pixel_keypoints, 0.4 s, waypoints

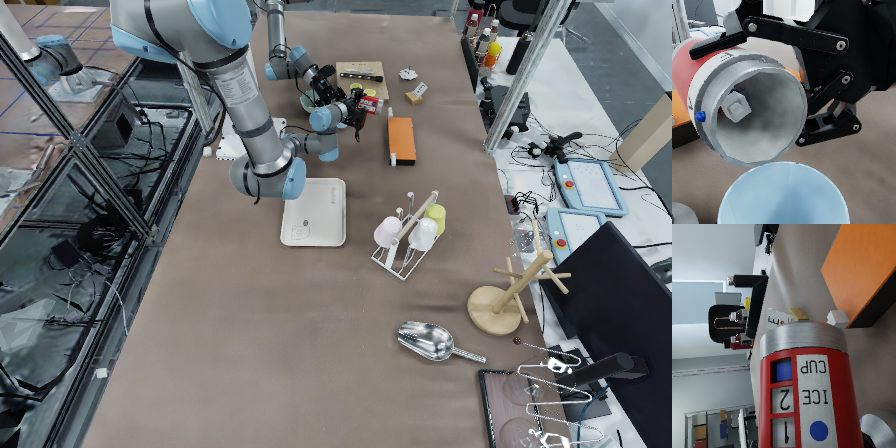R 109 -503 1429, 54 -45 71, -20 75 64, 68. L 23 -480 1487, 61 79 8, -70 58 -42, 74. Camera 1000, 0 -58 -81

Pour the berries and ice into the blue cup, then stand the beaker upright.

R509324500523304511523321488 L488300500501339505510330494
